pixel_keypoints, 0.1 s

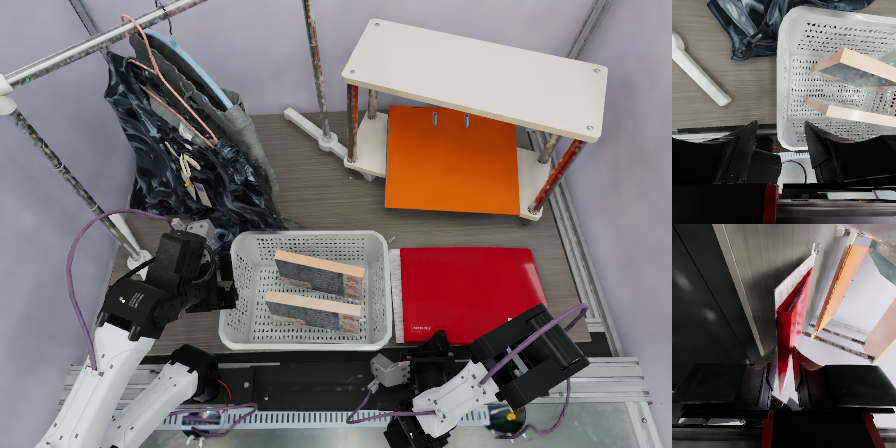R 216 243 911, 0 -52 85, -4 -85 -52, 23. L -234 136 847, 11 -6 99, 99 -8 -11, 72. Camera 961, -3 -51 -86

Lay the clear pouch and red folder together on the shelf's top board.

R624738463611664456612654467 L354627500405601500358606500
